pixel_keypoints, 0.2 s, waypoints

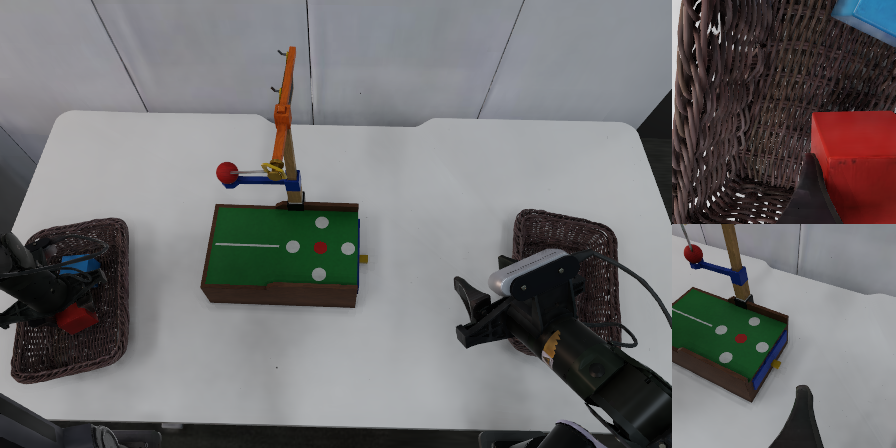R 191 67 609, -35 -42 84, 91 -36 20, 61. L -461 154 831, -1 49 87, 87 -43 25, 49. Camera 884, 1 -48 -88

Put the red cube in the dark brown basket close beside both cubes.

R715662499618597498674559501 L211601529253630521238641533
